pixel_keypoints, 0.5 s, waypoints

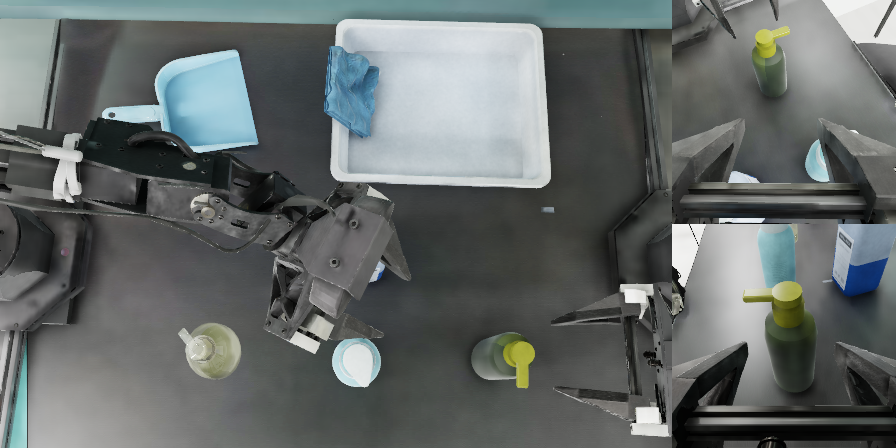R 248 143 653, -92 6 38, 7 -94 32, 65. L 49 74 571, 71 49 51, -45 87 -20, 55. Camera 803, -1 -26 -97

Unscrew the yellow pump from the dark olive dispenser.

R827722557707759569711649558 L560522537604678531645598527
